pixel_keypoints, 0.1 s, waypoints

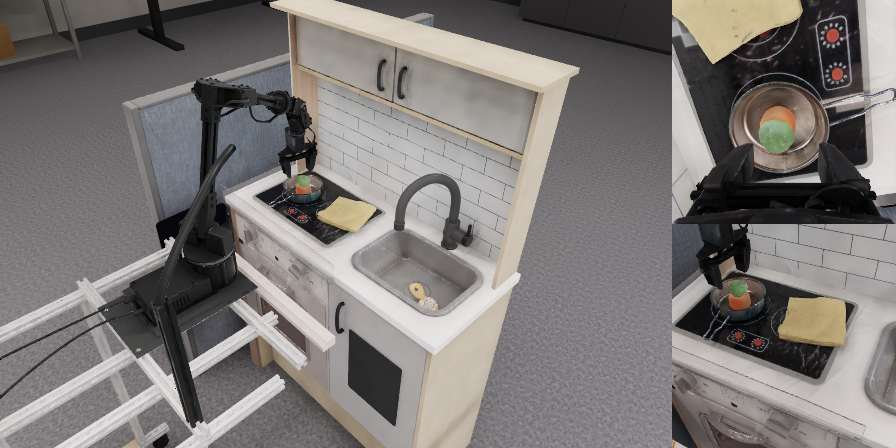R -88 -135 1260, 1 79 61, -85 33 -41, 55. Camera 727, 0 -80 -60

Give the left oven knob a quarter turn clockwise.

R412359464431421469412444443
